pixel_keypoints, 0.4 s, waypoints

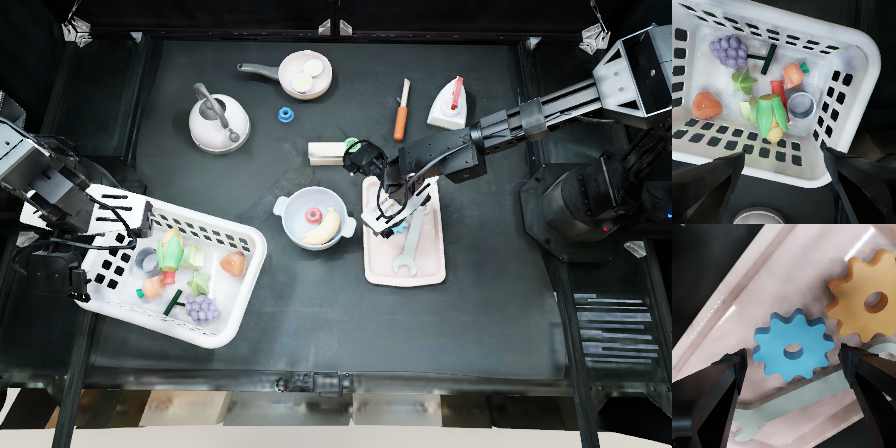R 115 -4 822, 1 35 94, 74 -63 23, 60. L -313 11 632, 0 35 94, -100 -4 1, 62. Camera 784, 0 -35 -94

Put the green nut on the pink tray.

R571442447546509452575460458 L245462500261509500319512500
